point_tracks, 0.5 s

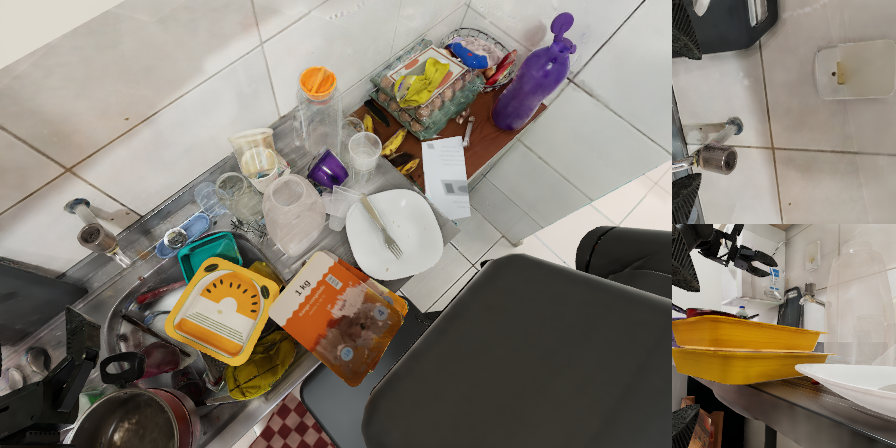R 166 204 736, -100 1 0, 0 28 96, 95. L -417 121 470, -41 -74 53, 91 -40 13, 95. Camera 925, 0 -32 -95
0: (466.9, 317.0, 0.737)
1: (418.1, 317.1, 0.681)
2: (406.7, 318.1, 0.791)
10: (29.4, 398.6, 0.406)
11: (77.3, 293.1, 0.477)
12: (-6.9, 329.1, 0.462)

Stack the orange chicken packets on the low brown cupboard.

0: (458.8, 320.2, 0.740)
1: (409.3, 317.4, 0.686)
2: (399.3, 320.1, 0.795)
